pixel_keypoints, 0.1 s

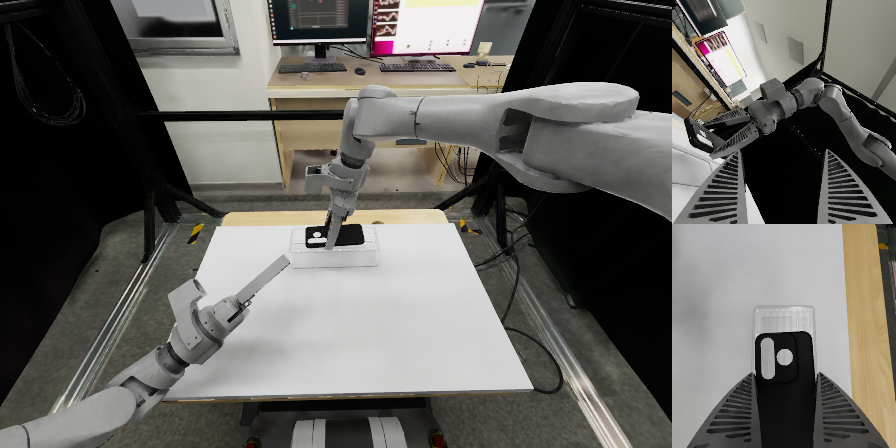R -20 29 761, -23 70 68, -4 -70 71, 78. L -110 81 561, 73 -64 23, 16 -17 -97, 102. Base. Camera 641, 0 -72 -70

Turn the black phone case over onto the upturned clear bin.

R503467500493528517493503484 L400619500446557494448559505 B500500500
